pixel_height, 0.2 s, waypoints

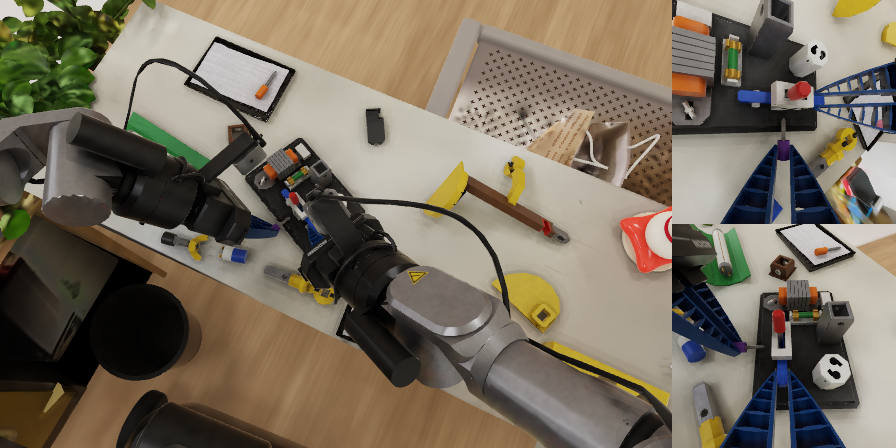R -28 715 208, -46 68 57, 78 0 63, 10. L -101 721 208, 66 75 -2, 55 -50 -67, 11. Camera 758, 0 96 29, 100 0 0

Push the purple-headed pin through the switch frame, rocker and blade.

R317229044500500500490 L272227038500501500489
